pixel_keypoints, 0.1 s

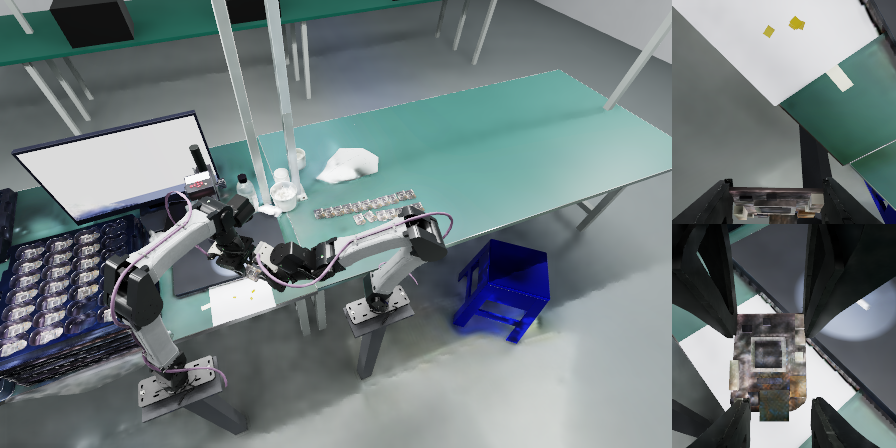R -212 141 959, -78 14 61, 34 -73 60, 26. L -266 131 968, 15 67 73, 33 -72 60, 36. Camera 1021, 0 -62 -78

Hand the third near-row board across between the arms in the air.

R469562510438576513447554517 L388532490408561488400580494
